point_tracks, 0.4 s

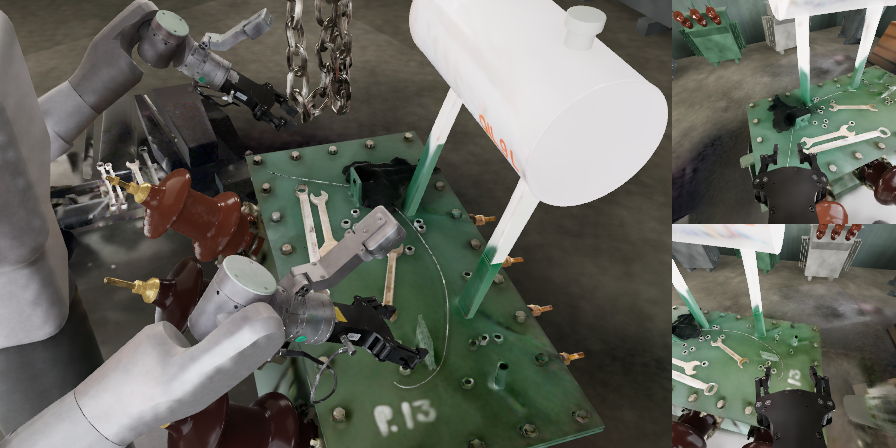R 80 135 840, 73 21 65, 44 58 -68, 70. L -88 -199 1242, 81 44 37, -5 69 -72, 36. Camera 812, 0 -75 -66
0: (329.1, 321.3, 0.762)
1: (382.3, 308.4, 0.870)
2: (418.9, 358.3, 0.809)
10: (231.7, 82.5, 1.197)
11: (286.9, 125.2, 1.222)
12: (289.8, 107.9, 1.262)

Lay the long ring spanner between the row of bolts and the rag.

10: (247.9, 93.3, 1.187)
11: (286.6, 151.9, 1.204)
12: (301.2, 134.4, 1.236)
